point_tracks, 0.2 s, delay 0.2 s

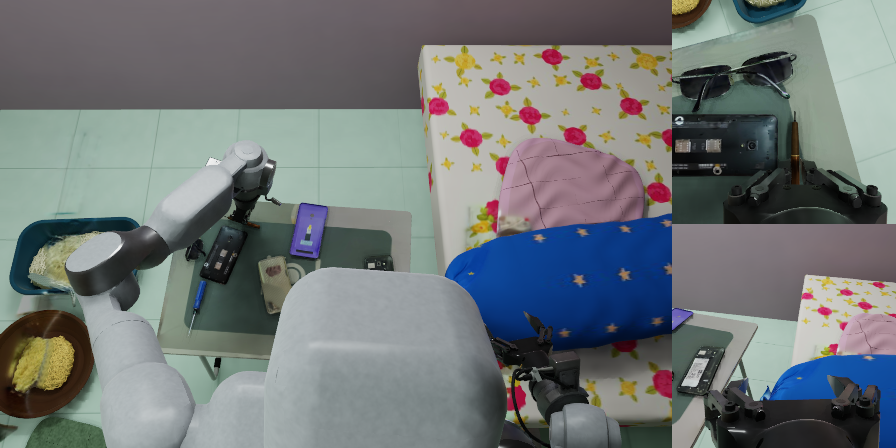R 332 187 1100, -16 -46 88, 98 -18 8, 88. L -230 -6 1396, -16 38 91, 31 -86 41, 10. Camera 1274, 1 -44 -90
0: (532.0, 358.8, 0.995)
1: (477.7, 323.6, 1.096)
2: (529.8, 313.0, 1.104)
10: (245.1, 201.6, 1.286)
11: (246.8, 216.4, 1.402)
12: (242.3, 226.7, 1.389)

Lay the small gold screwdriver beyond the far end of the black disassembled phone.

10: (245.6, 203.3, 1.292)
11: (246.6, 219.9, 1.405)
12: (243.6, 226.7, 1.397)
